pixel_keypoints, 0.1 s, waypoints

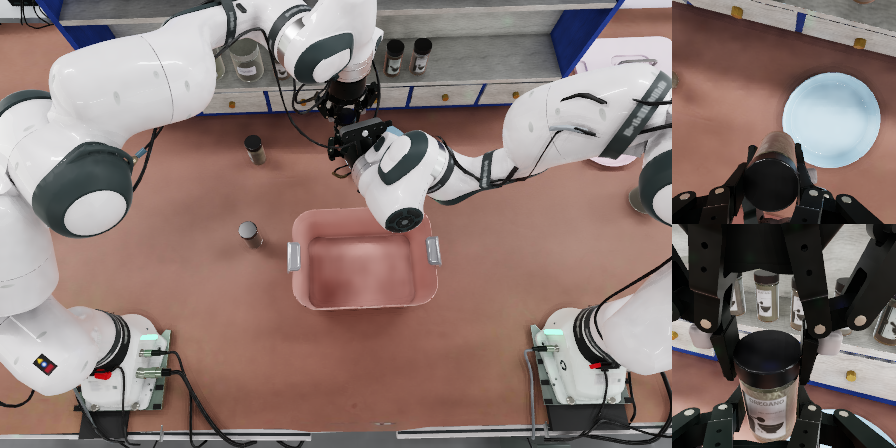R 23 -226 1006, -29 -63 72, 94 -31 10, 44. L 23 -240 961, 1 34 94, 96 -25 9, 45. Camera 1045, -1 -35 -94

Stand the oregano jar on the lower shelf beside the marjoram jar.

R526397499505361502515357497 L511291501515341499504345502
